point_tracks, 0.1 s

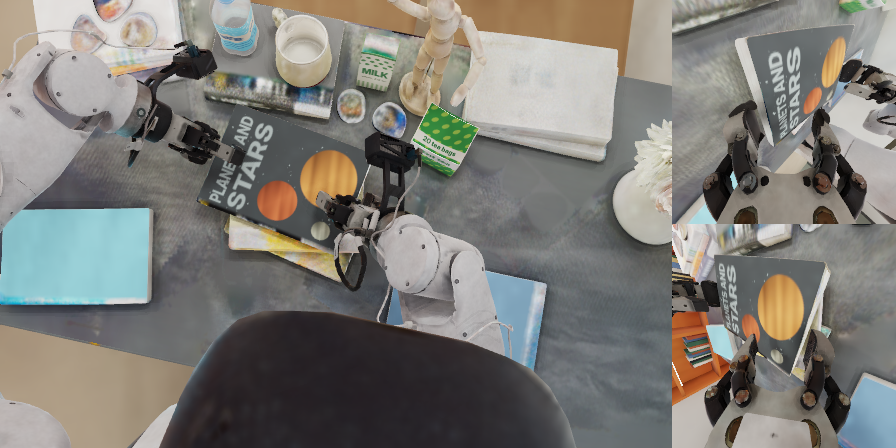R 7 -31 962, -45 -34 82, 82 20 53, 69. L -169 -108 968, 66 28 70, 66 24 -72, 70. Camera 1025, 0 -15 -99
0: (381.5, 231.5, 0.864)
1: (315.8, 196.6, 0.938)
2: (364.5, 209.4, 0.986)
10: (155.6, 121.8, 0.885)
11: (240.1, 157.5, 0.936)
12: (208.5, 148.1, 1.000)

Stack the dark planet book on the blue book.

0: (377.5, 229.1, 0.866)
1: (317.1, 195.5, 0.946)
2: (357.4, 205.9, 0.985)
10: (160.2, 123.5, 0.887)
11: (240.9, 158.3, 0.945)
12: (214.7, 150.4, 0.997)
